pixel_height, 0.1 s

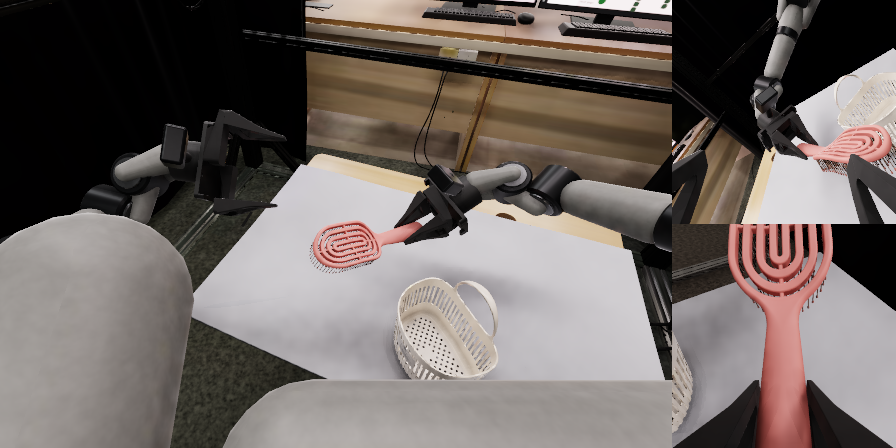R 121 430 393, -82 46 -33, -45 -17 88, 29. L -87 277 368, 99 3 -15, -13 67 -73, 89. Base. Camera 559, 0 72 69, 100 0 0

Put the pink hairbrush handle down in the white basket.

R407222148502507516471 L281166289493504497500 B500500500
